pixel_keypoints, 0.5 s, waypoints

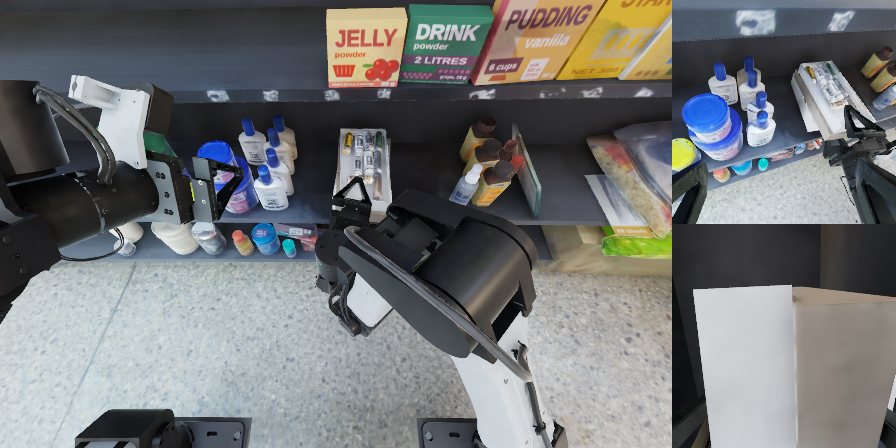R 39 -53 574, 23 -82 53, -3 53 84, 79. L -171 -70 377, 38 -38 84, 93 19 -33, 98. Camera 541, 0 -53 -85

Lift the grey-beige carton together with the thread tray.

R507537507519437522518478499 L272463501405429501334411501
